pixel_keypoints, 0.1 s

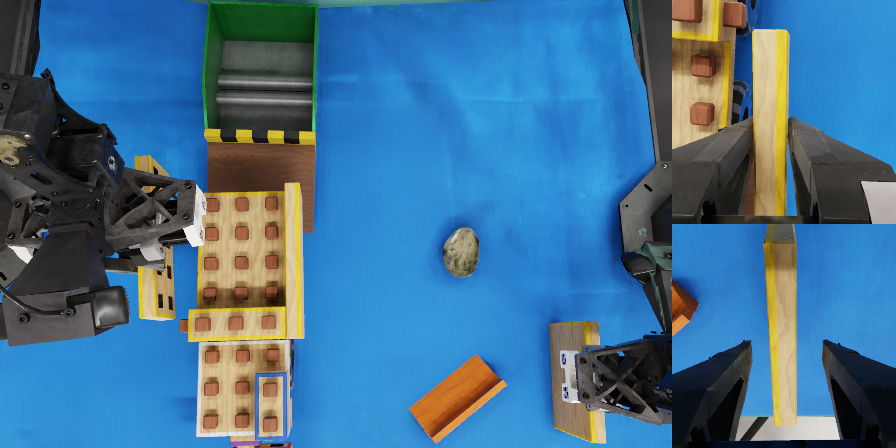R 284 158 550, -1 20 98, 100 4 1, 35. L -181 37 503, 6 50 86, -99 11 0, 15. Camera 681, 2 -21 -98

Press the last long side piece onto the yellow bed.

R843742500744723500792726500 L277506537314595530334594530
